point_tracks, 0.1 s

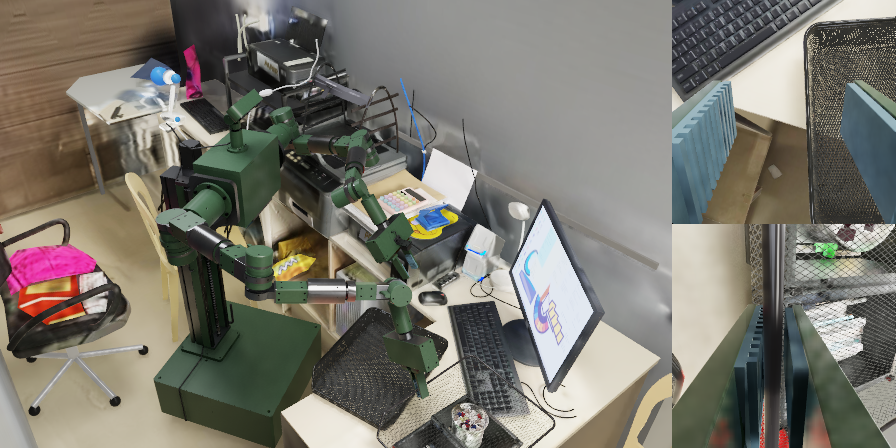R 219 426 1502, 28 95 15, 50 -1 -86, 8. L 214 133 1731, 50 83 23, -58 53 -62, 46. Camera 1341, 0 -83 -56
0: (409.6, 348.5, 1.484)
1: (418.6, 390.6, 1.514)
2: (425.5, 393.1, 1.490)
10: (389.2, 235.6, 1.703)
11: (403.3, 276.0, 1.710)
12: (414.6, 263.1, 1.752)

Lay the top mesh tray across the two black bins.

0: (409.6, 349.3, 1.485)
1: (419.5, 391.7, 1.512)
2: (424.4, 393.5, 1.494)
10: (388.3, 236.1, 1.703)
11: (402.6, 276.5, 1.710)
12: (413.8, 263.6, 1.751)
